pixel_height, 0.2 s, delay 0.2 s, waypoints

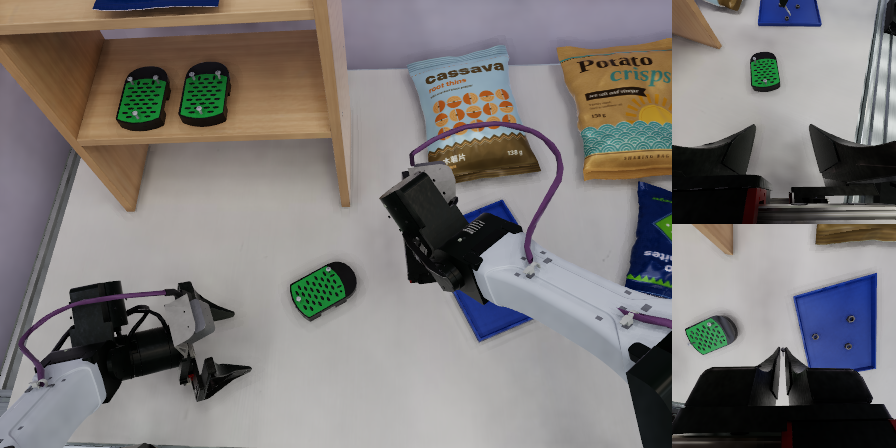R 69 772 334, -9 84 53, 99 3 12, 7. L -210 794 227, 86 38 33, 36 -2 -93, 83. Camera 852, -7 88 46, 100 8 0

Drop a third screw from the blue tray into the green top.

R405250116531482507493 L236341059500500500500
